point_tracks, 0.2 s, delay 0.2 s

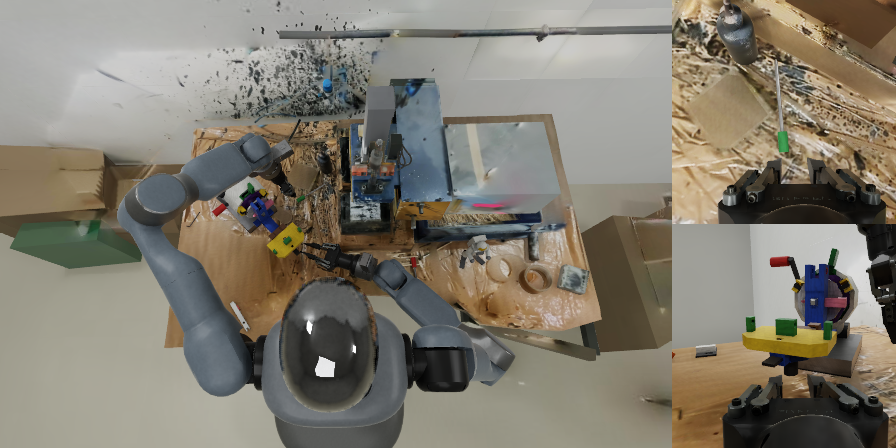R -104 82 1261, -92 -26 29, 35 -87 34, 27. L -150 -108 1314, 26 31 92, 50 77 -40, 28. Camera 1283, -1 -36 -93
0: (338.2, 259.1, 1.226)
1: (302.2, 255.0, 1.253)
2: (307.5, 242.4, 1.269)
10: (279.1, 178.3, 1.204)
11: (296.0, 197.9, 1.304)
12: (289.6, 187.7, 1.324)

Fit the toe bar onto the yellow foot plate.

0: (338.2, 259.0, 1.226)
1: (302.2, 254.9, 1.253)
2: (307.6, 242.3, 1.269)
10: (280.0, 179.0, 1.217)
11: (296.5, 198.2, 1.318)
12: (289.9, 188.1, 1.337)
